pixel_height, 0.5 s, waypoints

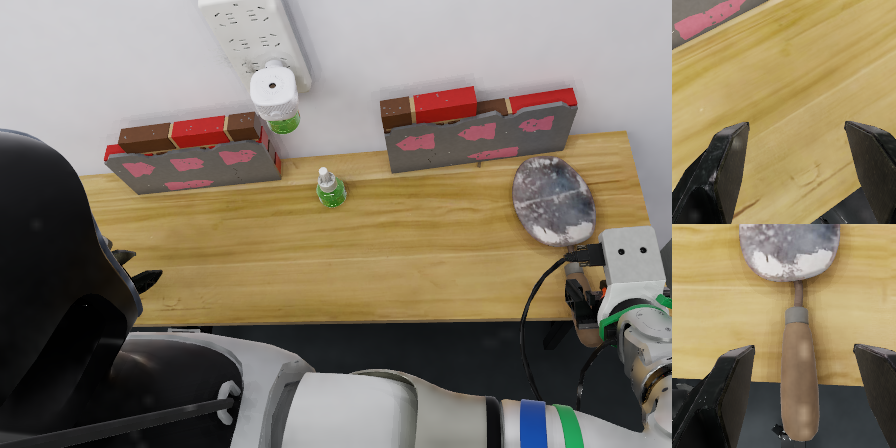R 194 626 211, -1 76 66, 100 1 1, 55. L -412 623 281, 41 67 62, 83 0 -55, 55. Camera 717, -17 88 45, 98 20 0

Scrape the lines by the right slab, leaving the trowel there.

done
